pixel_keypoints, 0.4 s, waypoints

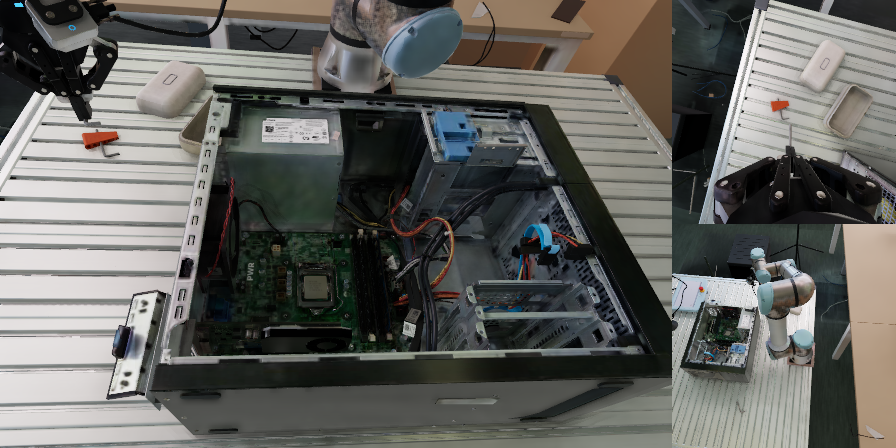R -321 -147 516, -10 60 80, 95 -17 25, 3. Camera 484, 10 -60 -80

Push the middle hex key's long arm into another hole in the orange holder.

R210262669242375641255372638
